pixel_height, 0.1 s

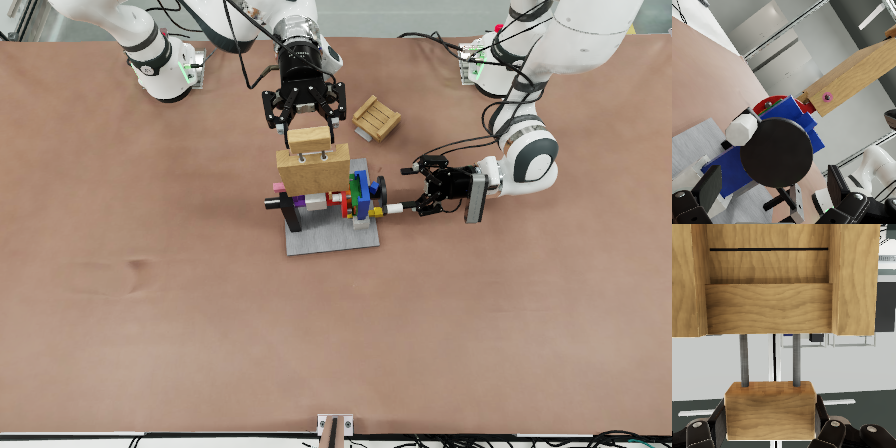R -53 498 328, 13 3 -99, 99 0 13, 69. L 135 762 365, -99 0 -11, -6 -83 56, 89. Camera 932, -2 94 34, 100 2 0

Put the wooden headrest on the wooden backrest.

R311143429499500500460 L400189170
